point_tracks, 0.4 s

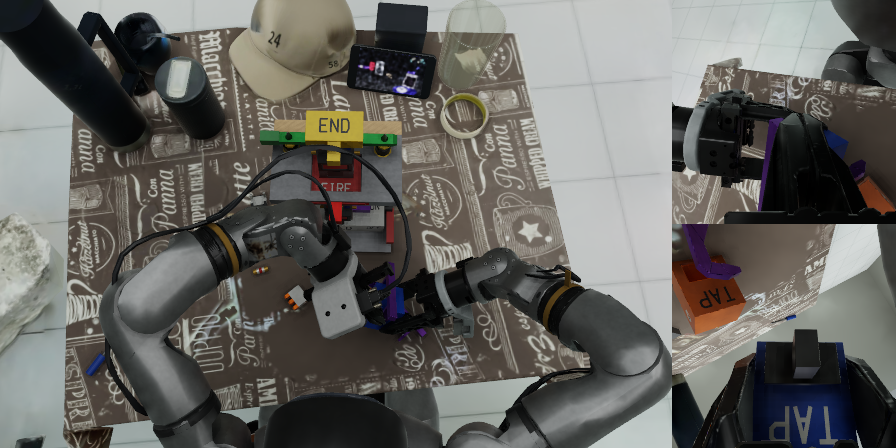R 72 130 747, -83 38 42, -2 73 -69, 44. L 54 120 663, 57 67 47, -82 48 32, 0. Camera 873, -2 -27 -96
0: (463.5, 286.9, 0.696)
1: (385.1, 295.7, 0.769)
2: (387.2, 333.3, 0.725)
10: (323.4, 257.3, 0.607)
11: (371.4, 321.0, 0.666)
12: (384.7, 314.5, 0.660)

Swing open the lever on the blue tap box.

0: (454.8, 285.9, 0.701)
1: (378.9, 319.0, 0.744)
2: (382.2, 330.8, 0.730)
10: (323.5, 257.5, 0.607)
11: (371.3, 321.2, 0.666)
12: (384.6, 314.7, 0.660)
